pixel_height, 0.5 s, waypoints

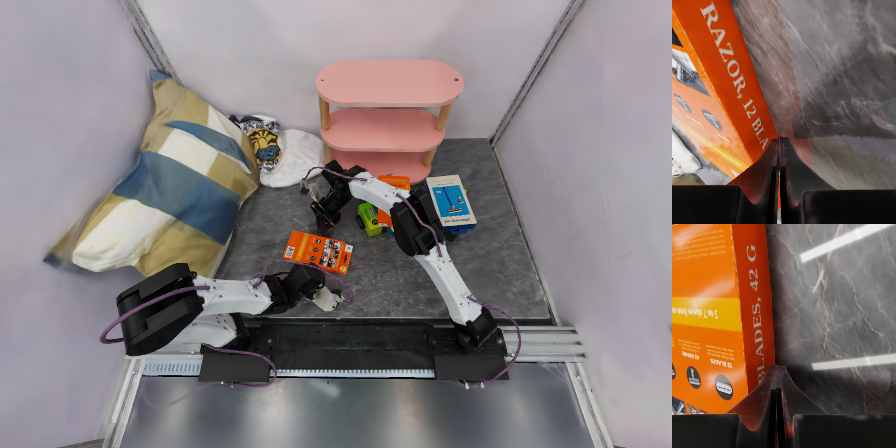R -76 838 446, -67 67 -31, 25 60 76, 0. L -120 838 322, 25 78 58, -39 63 -67, 0. Camera 855, -2 87 50, 100 3 0

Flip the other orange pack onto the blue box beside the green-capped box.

R316234033502499501500 L308264022501502498500
